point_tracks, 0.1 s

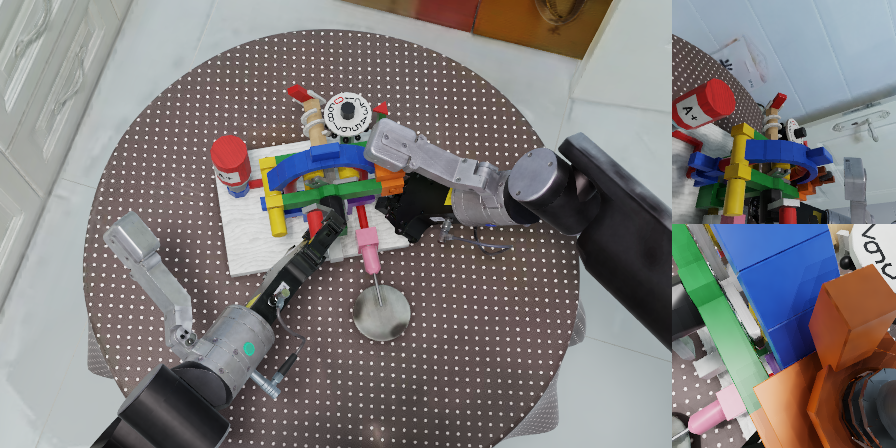R 60 -22 1116, -62 3 79, 33 -90 29, 0. L -17 9 967, 48 -64 60, 49 -37 -79, 34. Camera 1075, 0 -32 -95
0: (458.9, 201.3, 1.022)
1: (383.9, 213.3, 1.114)
2: (389.2, 198.3, 1.119)
10: (258.4, 313.8, 0.895)
11: (332.8, 223.2, 0.945)
12: (307.8, 241.9, 0.988)

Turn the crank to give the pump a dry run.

0: (459.9, 207.7, 1.028)
1: (386.5, 220.8, 1.121)
2: (391.7, 206.0, 1.127)
10: (241.5, 335.0, 0.877)
11: (317.8, 241.1, 0.927)
12: (292.9, 259.4, 0.970)
